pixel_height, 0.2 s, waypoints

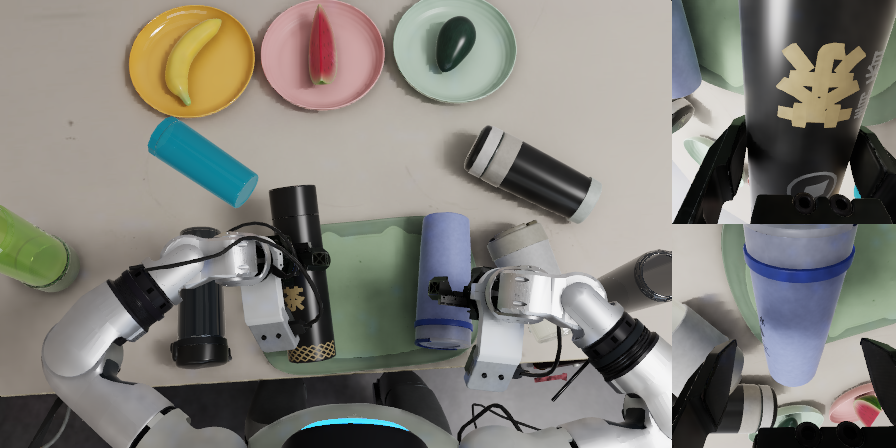R 165 826 139, -18 97 17, -98 -20 8, 82. L -43 848 184, 42 89 20, -91 42 1, 63. Camera 939, 0 96 27, 100 0 0

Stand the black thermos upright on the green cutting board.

R464293113500500500501 L334239113536510484459
